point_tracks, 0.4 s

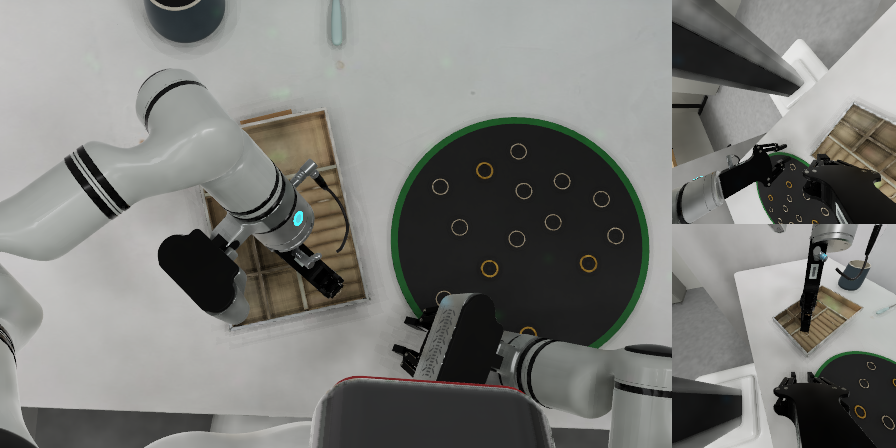R 80 120 1013, -48 -4 88, 41 -89 18, 25. L -6 64 999, 41 42 81, -63 -51 58, 1. Camera 1067, 0 -20 -98
0: (481.5, 356.4, 0.907)
1: (403.5, 357.8, 1.009)
2: (420.3, 318.9, 1.017)
10: (277.5, 237.6, 0.901)
11: (323.9, 279.8, 1.005)
12: (336.7, 291.0, 0.993)

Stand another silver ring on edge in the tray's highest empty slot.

0: (482.5, 329.0, 0.906)
1: (422.8, 342.3, 1.016)
2: (438.9, 304.4, 1.024)
10: (277.1, 192.9, 0.892)
11: (305.0, 228.4, 1.006)
12: (315.2, 242.6, 0.998)
